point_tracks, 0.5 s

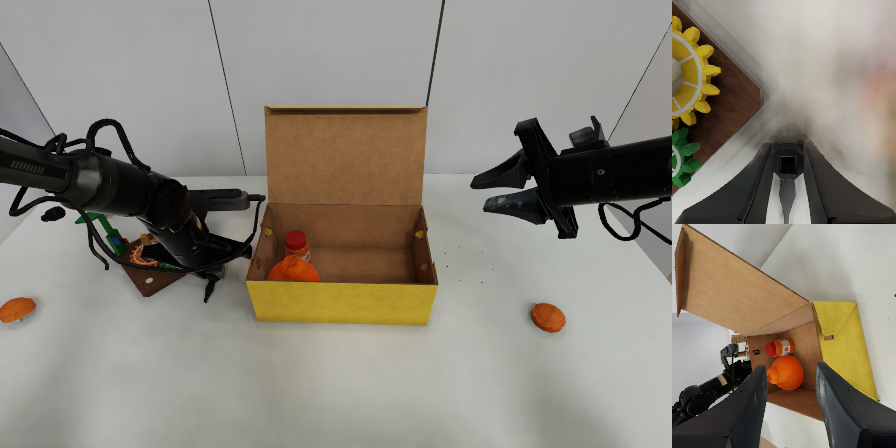R 200 -43 470, -66 7 75, 55 72 42, 35. L -211 78 615, 3 50 86, 100 -2 -2, 21. Camera 491, -2 -73 -68
0: (600.6, 175.5, 0.380)
1: (481.4, 175.2, 0.458)
2: (497.1, 206.9, 0.481)
10: (185.1, 236.5, 0.511)
11: (224.5, 269.5, 0.614)
12: (200.6, 270.0, 0.615)

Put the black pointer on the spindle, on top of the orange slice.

0: (600.6, 175.3, 0.380)
1: (481.4, 175.3, 0.458)
2: (497.2, 206.8, 0.481)
10: (171.2, 218.9, 0.483)
11: (208.2, 255.9, 0.587)
12: (196.0, 256.4, 0.587)
